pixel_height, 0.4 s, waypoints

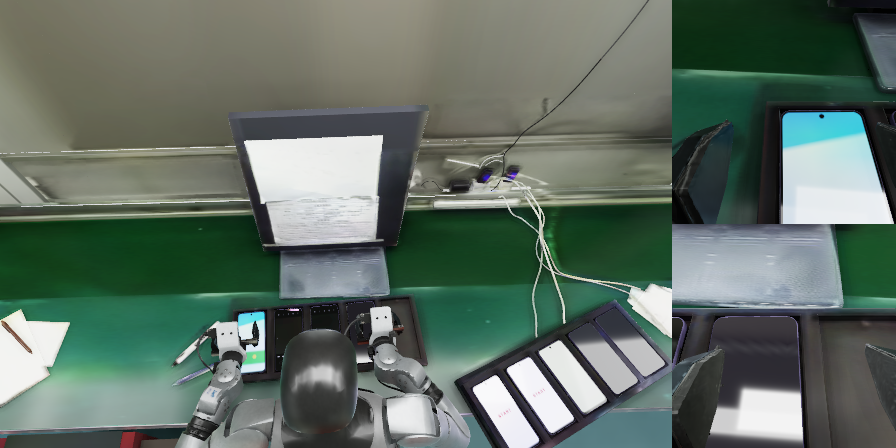R 87 1015 390, -9 51 85, 99 -1 11, 79. L -266 1011 365, -8 42 90, 100 0 9, 79. Camera 1086, -1 83 56, 100 2 0

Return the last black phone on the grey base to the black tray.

R380314077508501502501 L238326076500500500501
